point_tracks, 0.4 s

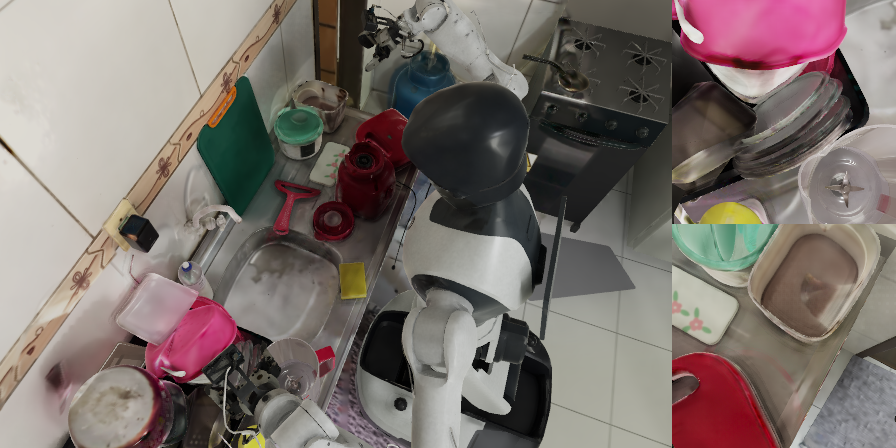R 80 -521 1451, -80 39 46, -12 -85 52, 120. L -198 290 928, -59 -21 78, 70 -61 36, 120. Camera 1270, 1 -51 -86
0: (394.6, 35.1, 1.397)
1: (365.2, 72.5, 1.415)
2: (358.5, 42.9, 1.488)
10: (265.1, 399.4, 0.835)
11: (263.4, 344.0, 0.954)
12: (208.7, 395.1, 0.903)

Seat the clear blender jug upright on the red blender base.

10: (263.8, 397.5, 0.842)
11: (266.2, 347.1, 0.962)
12: (215.4, 384.8, 0.921)
